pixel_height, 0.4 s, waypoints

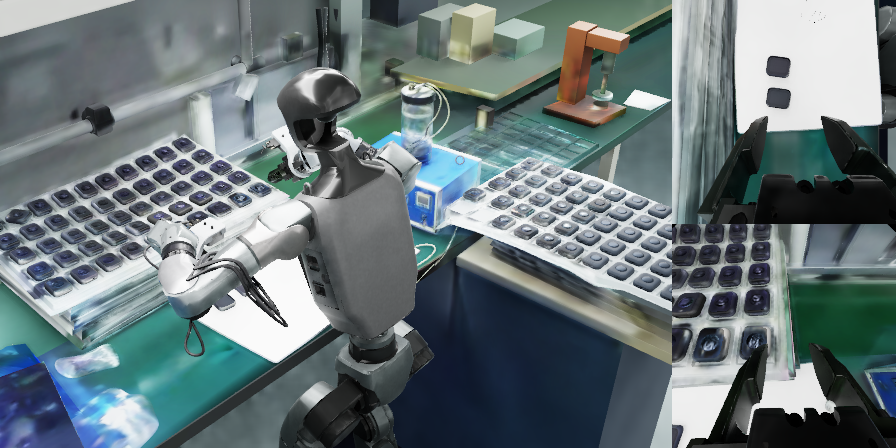R -127 936 1648, -53 61 58, 73 -2 68, 46. L -244 980 1311, 37 84 39, 74 -1 -67, 59. Camera 1084, 0 54 84, 100 0 0

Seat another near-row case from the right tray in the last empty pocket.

R299162167509500512499 L211280104500500500501
